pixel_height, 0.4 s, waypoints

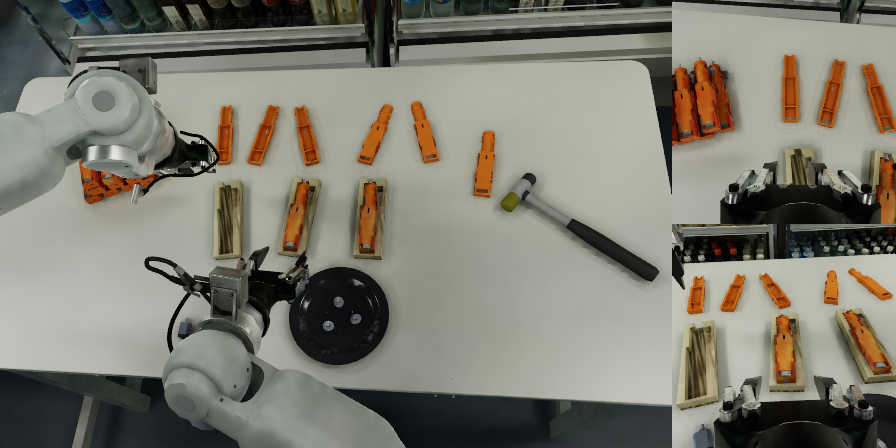R -192 830 354, 14 63 76, 98 0 -18, 60. L -319 769 475, 0 95 32, 100 -1 2, 35. Camera 872, -12 90 43, 99 13 0

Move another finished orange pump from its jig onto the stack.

R285252042500500500501 L293209058499521501501
